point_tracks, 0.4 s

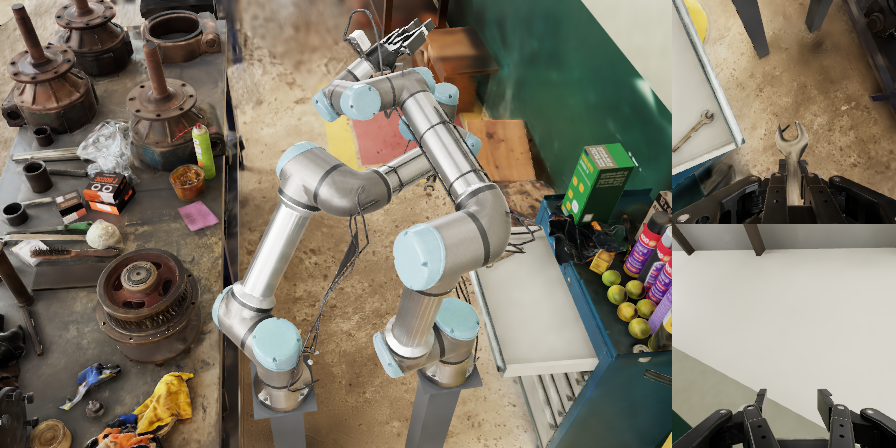R 207 -471 1438, 75 -65 10, 38 31 -87, 56. L 298 -146 1885, 0 68 73, -94 -24 22, 15. Camera 2138, 0 -68 -73
0: (385.6, 56.3, 1.426)
1: (415.6, 24.2, 1.471)
2: (431.8, 24.9, 1.404)
10: (437.2, 146.9, 1.797)
11: (427.0, 175.7, 1.889)
12: (437.9, 178.2, 1.881)

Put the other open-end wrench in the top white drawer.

0: (385.6, 56.3, 1.426)
1: (415.6, 24.2, 1.471)
2: (431.7, 25.0, 1.405)
10: (490.2, 176.4, 1.728)
11: (479.5, 204.5, 1.821)
12: (485.7, 207.4, 1.813)
